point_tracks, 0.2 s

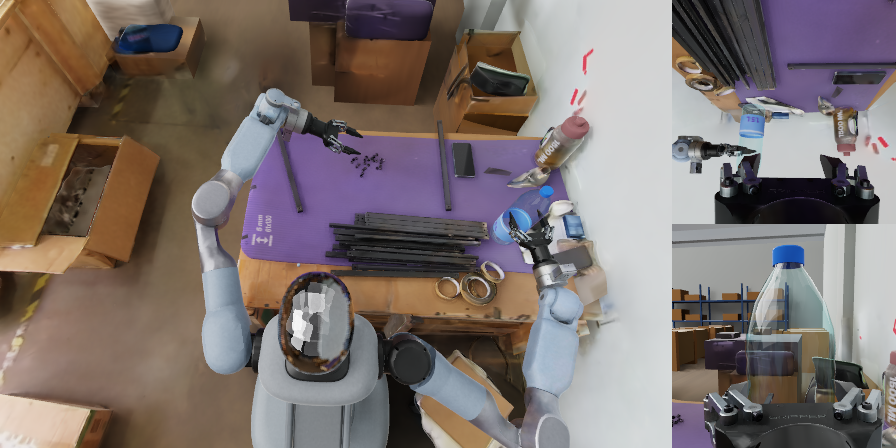R 591 -38 1113, -10 -88 46, 100 -9 5, 87. L 75 -254 1138, 91 30 29, 14 -88 45, 67. Camera 1234, 2 -45 -89
0: (537.9, 246.8, 1.058)
1: (507.6, 213.3, 1.110)
2: (540.7, 210.4, 1.115)
10: (325.0, 131.1, 1.103)
11: (360.9, 134.7, 1.157)
12: (357.9, 155.6, 1.118)

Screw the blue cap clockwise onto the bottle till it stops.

0: (544.8, 252.9, 1.050)
1: (522.6, 217.6, 1.105)
2: (543.8, 217.1, 1.106)
10: (325.0, 131.1, 1.103)
11: (360.9, 134.5, 1.158)
12: (357.8, 155.7, 1.118)
